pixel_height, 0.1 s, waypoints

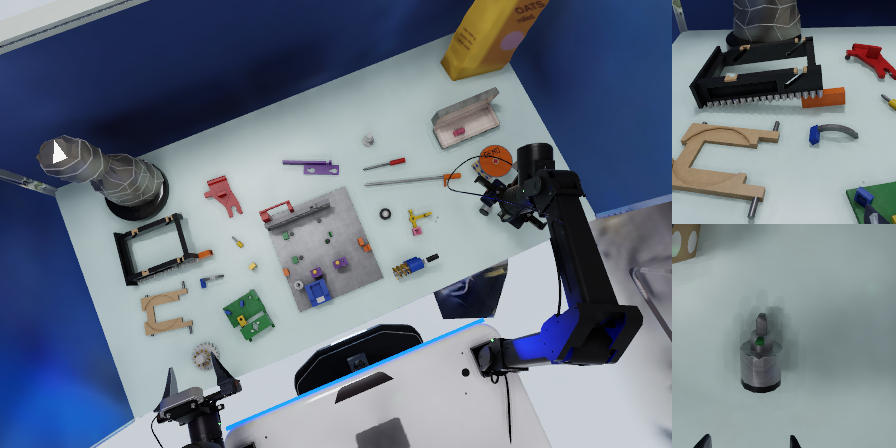R 362 895 173, -4 100 4, 78 6 -62, 33. L -297 856 -165, -35 28 90, 93 1 36, 88. Camera 968, 0 99 15, 100 0 0

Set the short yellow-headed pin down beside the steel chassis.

R493211079503493499499 L195358113497496497496
